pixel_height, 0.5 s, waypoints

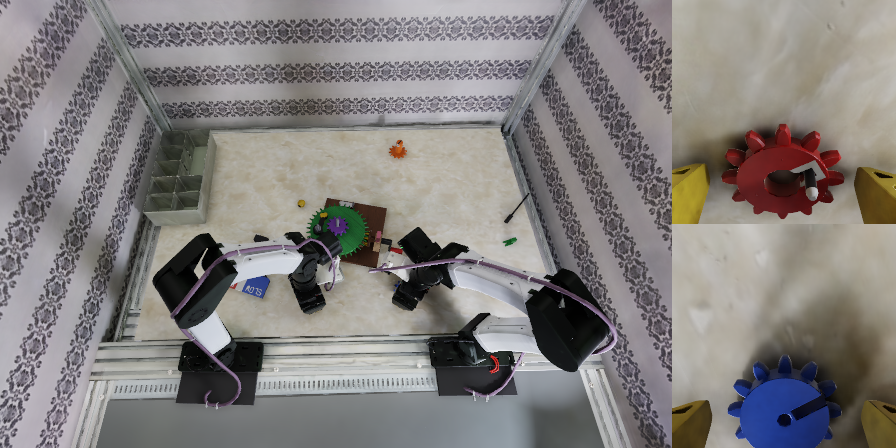R 176 935 346, -24 96 12, 47 1 88, 74. L -85 944 335, 0 100 -1, 40 0 -92, 74. Camera 957, -1 87 50, 100 1 0

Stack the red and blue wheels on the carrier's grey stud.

R406290014500500499501 L307292013500500500501
